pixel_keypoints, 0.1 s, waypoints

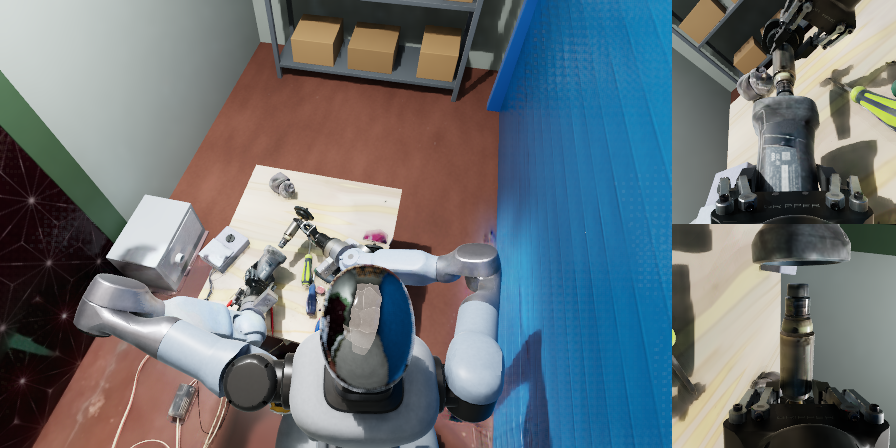R -133 -3 1384, -65 -43 63, -35 -56 -75, 35. L -238 147 1324, -2 -47 88, 70 63 35, 63. Camera 1275, -2 -55 -83

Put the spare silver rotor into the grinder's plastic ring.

R480527496460505487459501505 L423599500433572495424561505
